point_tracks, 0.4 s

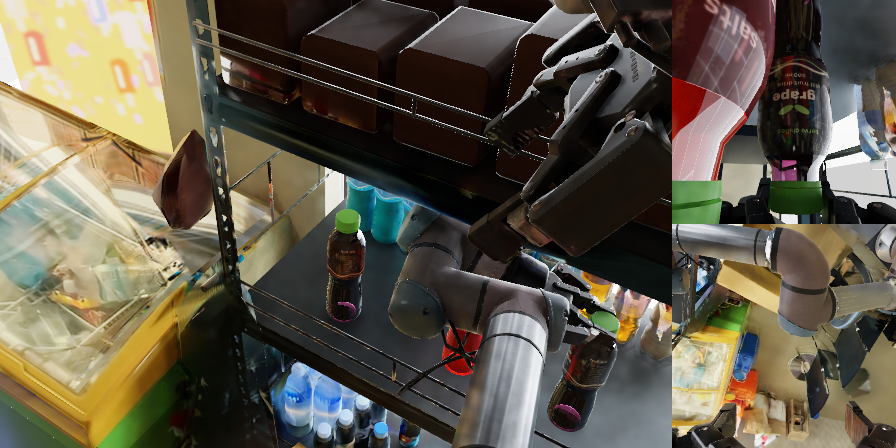R 82 -17 378, -57 51 65, -26 64 -72, 88. L 385 145 999, 88 47 2, 30 -61 74, 41. Camera 965, 0 -77 -63
0: (687.4, 41.8, 0.300)
1: (497.7, 136.9, 0.417)
2: (477.5, 258.9, 0.339)
10: (531.8, 286.7, 0.997)
11: (605.9, 310.7, 1.022)
12: (605.3, 341.2, 0.977)

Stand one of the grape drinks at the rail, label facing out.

10: (535.1, 275.3, 0.982)
11: (610.2, 303.0, 1.002)
12: (609.8, 326.9, 0.967)
